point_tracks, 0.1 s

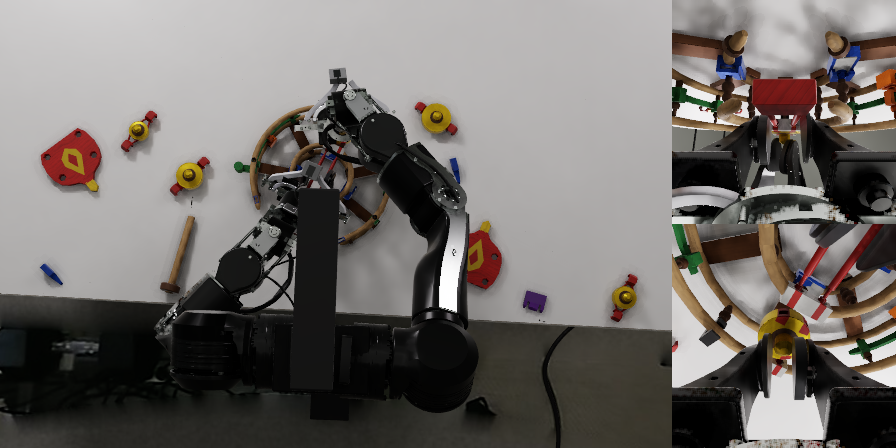R 12 -171 1514, -1 -3 100, -100 6 0, 16. L -26 -93 1520, 36 -62 70, -90 -43 8, 27. Camera 1560, 0 -15 -99
0: (343.5, 123.4, 1.394)
1: (352.4, 129.0, 1.514)
2: (332.6, 130.2, 1.514)
10: (296.3, 213.2, 1.436)
11: (310.3, 167.3, 1.522)
12: (333.7, 178.3, 1.518)

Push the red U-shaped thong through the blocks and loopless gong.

0: (343.4, 123.5, 1.394)
1: (348.0, 129.3, 1.514)
2: (337.0, 129.9, 1.514)
10: (297.4, 211.9, 1.437)
11: (318.1, 168.9, 1.521)
12: (328.0, 173.6, 1.520)
